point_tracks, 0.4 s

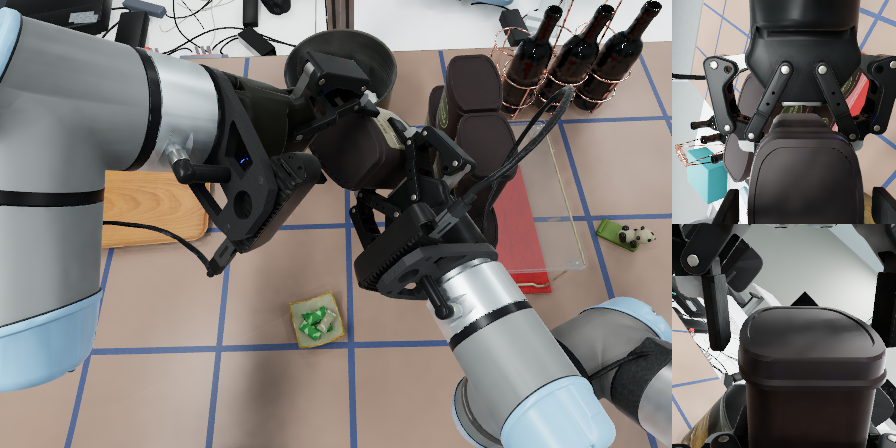R 44 -84 473, -39 -77 51, 58 -64 -51, 65. L 11 -80 432, 64 -5 77, -57 64 52, 87. Camera 804, -4 -42 -91
0: (431.2, 232.7, 0.412)
1: (352.6, 174.9, 0.495)
2: (401.6, 118.5, 0.452)
10: (252.3, 130.0, 0.340)
11: (317.6, 180.7, 0.460)
12: (379.8, 102.3, 0.404)

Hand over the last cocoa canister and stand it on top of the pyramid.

0: (431.2, 232.7, 0.412)
1: (363.3, 162.6, 0.485)
2: (389.2, 132.7, 0.462)
10: (233.9, 125.7, 0.327)
11: (305.9, 179.1, 0.447)
12: (368.8, 97.4, 0.391)
